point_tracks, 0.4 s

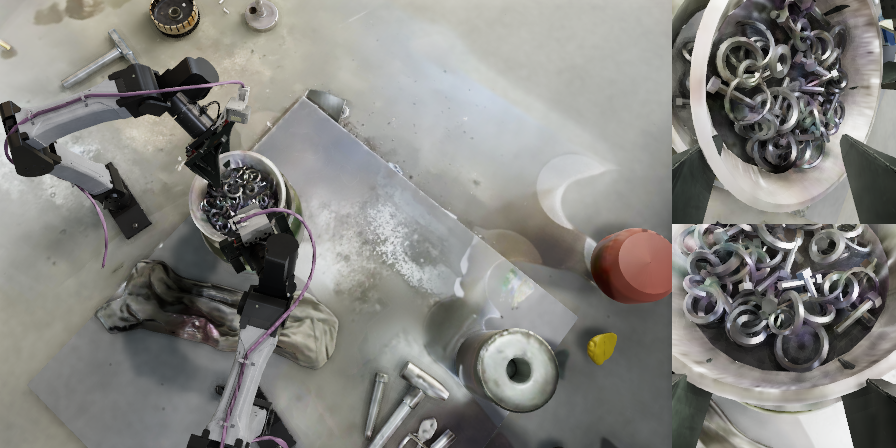R -174 21 1043, -43 -64 64, 88 -45 14, 87. L -242 -113 1042, 61 67 42, -3 55 -84, 87. Camera 1242, 1 -23 -97
0: (274.0, 273.8, 0.967)
1: (231.6, 245.4, 1.035)
2: (277.2, 222.9, 1.051)
10: (180.8, 128.3, 0.992)
11: (216.6, 182.9, 0.998)
12: (228.0, 159.9, 1.087)

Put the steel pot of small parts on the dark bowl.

0: (272.1, 268.8, 0.970)
1: (230.4, 240.5, 1.039)
2: (275.9, 218.3, 1.054)
10: (177.8, 134.3, 0.992)
11: (208.8, 190.5, 0.986)
12: (223.7, 170.7, 1.080)
